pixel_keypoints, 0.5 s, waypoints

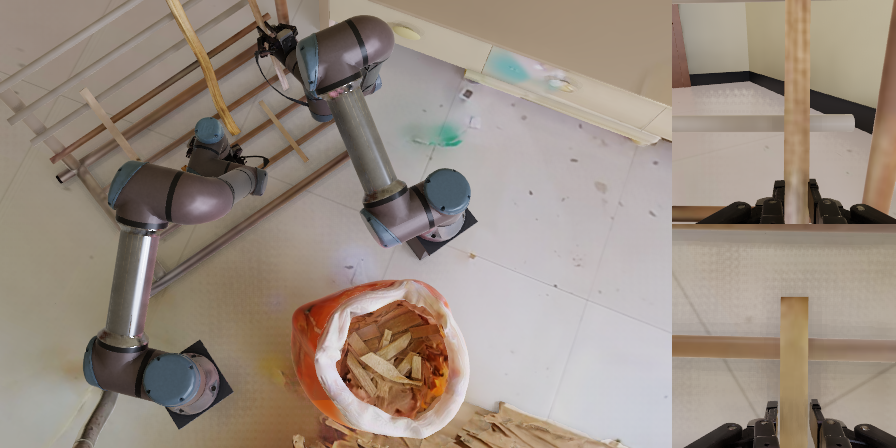R -344 -175 2251, 0 26 97, -80 58 -15, 28. L -210 -572 2113, -57 -64 52, 80 -58 16, 21. Camera 2172, 0 -26 -97

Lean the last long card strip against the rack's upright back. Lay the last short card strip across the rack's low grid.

R381382462396393465377412463 L467263479454221481434240479
